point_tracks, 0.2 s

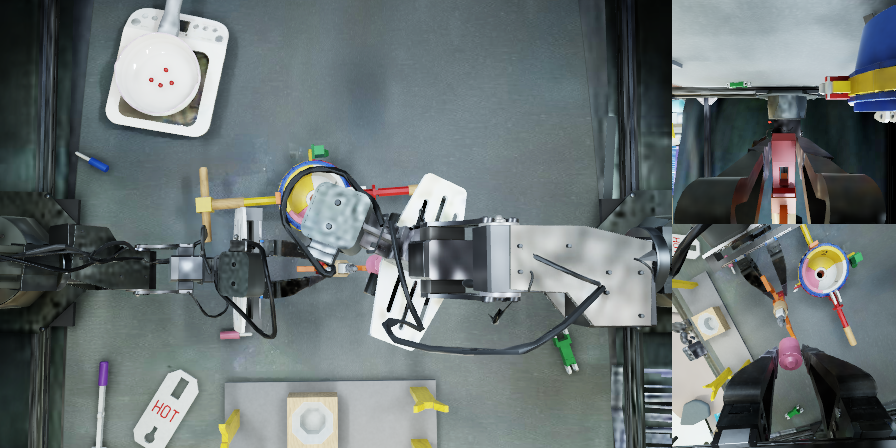R 48 43 592, -31 7 95, 36 -92 18, 22. L -24 56 739, 93 3 36, 0 -100 6, 16. Camera 849, 0 -7 -100
0: (437.3, 266.0, 0.479)
1: (375.2, 284.7, 0.589)
2: (389.2, 246.8, 0.596)
10: (224.3, 267.6, 0.697)
11: (317.4, 253.4, 0.741)
12: (317.2, 281.7, 0.738)

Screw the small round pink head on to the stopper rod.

0: (424.1, 269.3, 0.489)
1: (363.9, 281.3, 0.599)
2: (373.5, 255.3, 0.605)
10: (224.3, 267.6, 0.697)
11: (317.4, 259.0, 0.740)
12: (317.3, 276.1, 0.739)
